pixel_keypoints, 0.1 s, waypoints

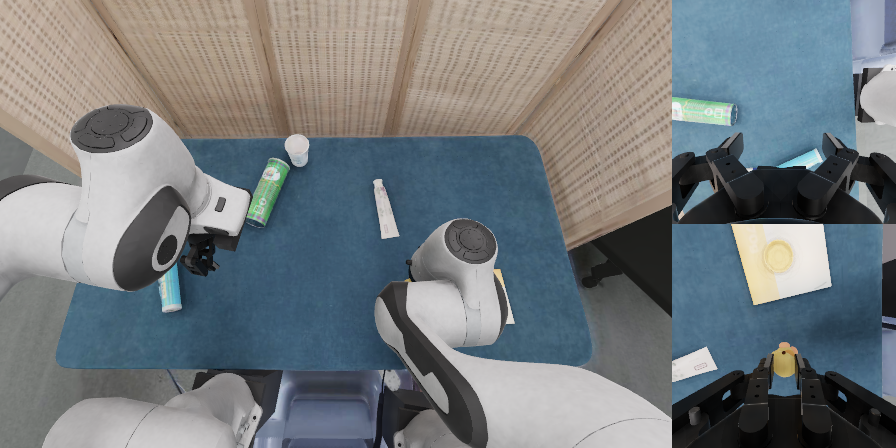R 182 137 735, 0 35 94, -17 92 -34, 22. L -216 35 594, -3 39 92, -18 90 -38, 85. Camera 877, 0 -35 -94

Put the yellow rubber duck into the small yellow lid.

R602571499586581494586594504
